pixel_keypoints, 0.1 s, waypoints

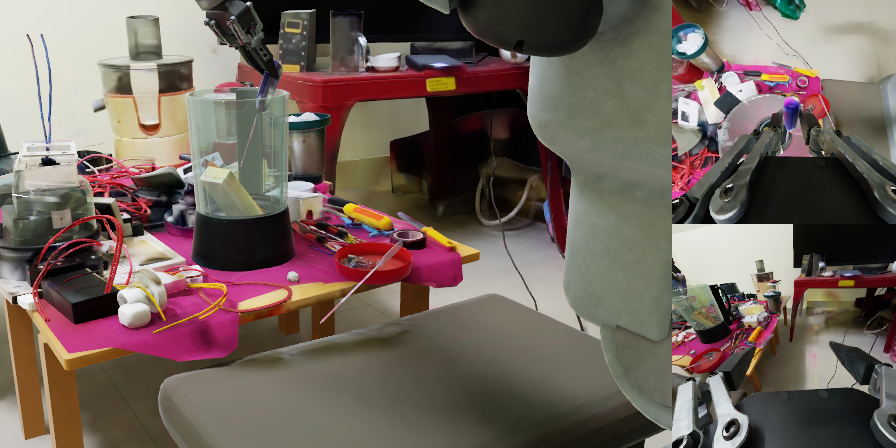R 394 -171 1210, -68 9 72, 70 -21 69, 101. L -97 -221 1132, 51 68 52, 58 17 -80, 22. Camera 398, 0 -96 -29

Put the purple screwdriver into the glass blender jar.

L382195507433295514426294499
